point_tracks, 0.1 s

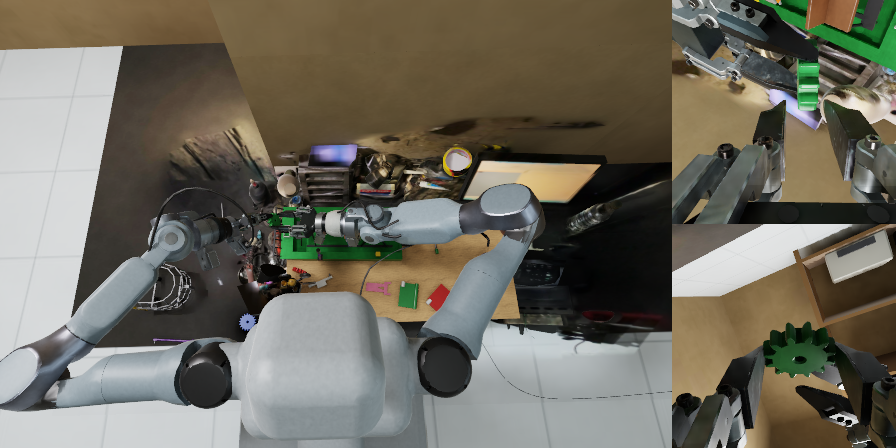R -175 -9 1063, -97 -4 26, -18 80 -56, 45. L -200 -20 1044, 58 -20 79, -75 25 61, 24. Camera 1460, -1 -29 -96
0: (315.3, 222.6, 1.033)
1: (279.7, 212.4, 1.082)
2: (273.6, 230.1, 1.045)
10: (233.8, 225.4, 0.949)
11: (262.4, 219.1, 1.058)
12: (272.0, 215.1, 1.030)

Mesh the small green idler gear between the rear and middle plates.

0: (315.3, 222.8, 1.033)
1: (279.1, 214.2, 1.078)
2: (274.3, 228.3, 1.049)
10: (236.3, 225.0, 0.958)
11: (264.4, 219.0, 1.066)
12: (273.9, 214.9, 1.039)
